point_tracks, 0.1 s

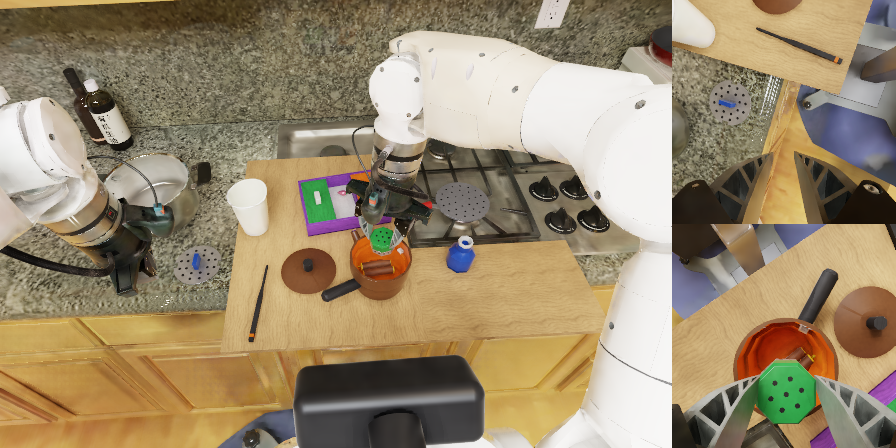R 83 22 715, -6 73 69, -86 -38 33, 43. L -285 74 623, 5 51 86, 34 80 -49, 17. Camera 722, -3 -65 -76
0: (393.5, 182.3, 0.633)
1: (399.3, 243.5, 0.705)
2: (367.2, 229.6, 0.726)
10: (108.8, 234.2, 0.520)
11: (151.7, 282.5, 0.614)
12: (149.0, 261.7, 0.632)

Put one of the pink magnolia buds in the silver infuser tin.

0: (395.1, 182.1, 0.636)
1: (389.8, 237.8, 0.716)
2: (379.5, 233.6, 0.722)
10: (108.9, 234.3, 0.520)
11: (151.8, 282.7, 0.614)
12: (149.1, 261.7, 0.633)
